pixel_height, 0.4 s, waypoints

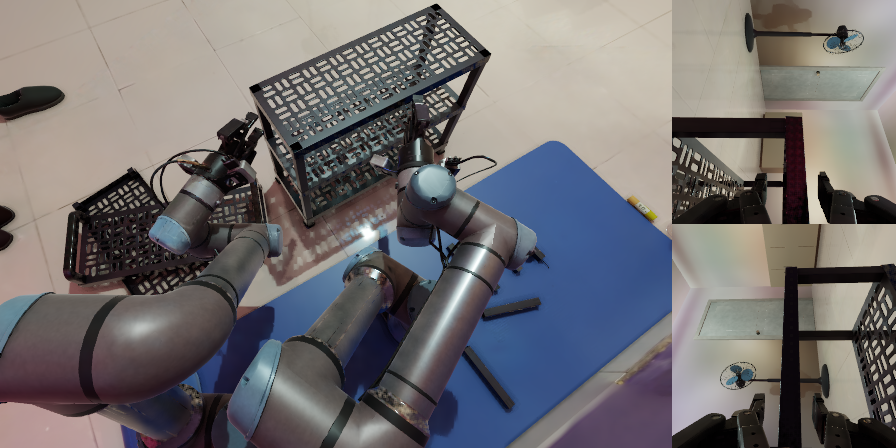R 178 609 550, 6 -7 100, -4 100 7, 45. L -181 616 505, 47 -2 88, -1 -100 -1, 48. Camera 1003, 0 92 40, 100 0 0

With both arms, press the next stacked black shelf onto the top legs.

R414107394 L260141387500510500501
